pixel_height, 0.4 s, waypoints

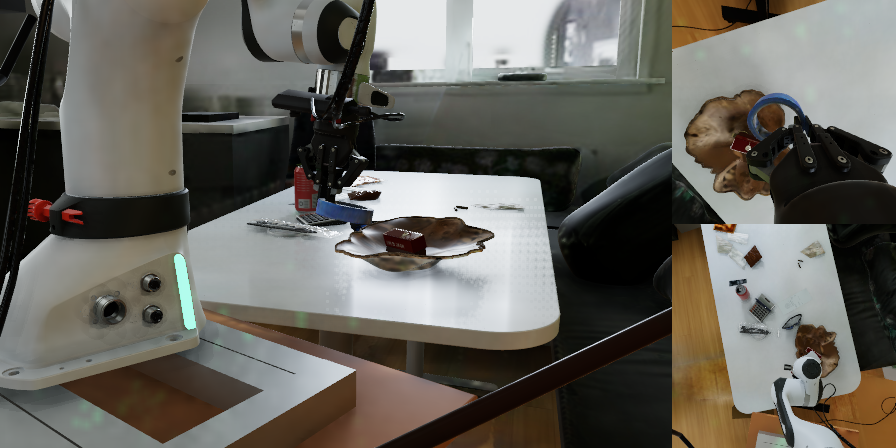R -18 182 1026, -14 99 -2, -82 -11 57, 13. Camera 301, 0 21 98, 100 0 0

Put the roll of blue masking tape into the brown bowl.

R345206111497498511487
